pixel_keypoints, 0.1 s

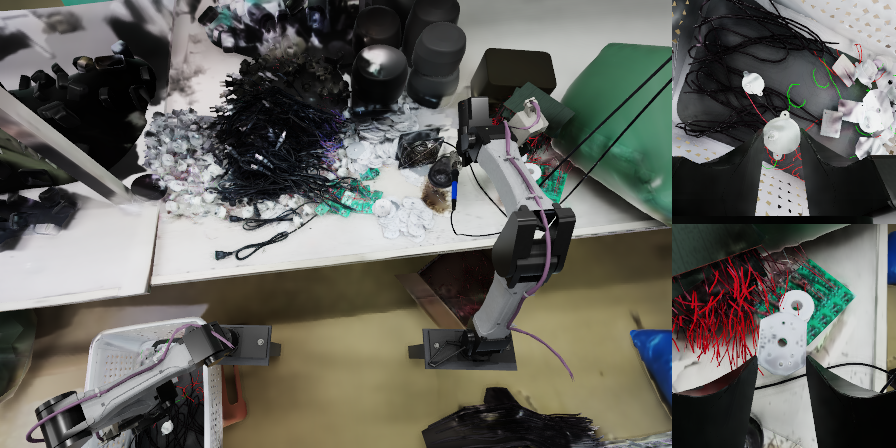R 444 -175 869, 88 -9 47, 30 88 -38, 44. L -550 568 1027, -53 61 58, -55 -77 31, 33. Camera 920, -2 -37 -93

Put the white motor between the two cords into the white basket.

R642396523672397509674407529 L336760540326776529328785539
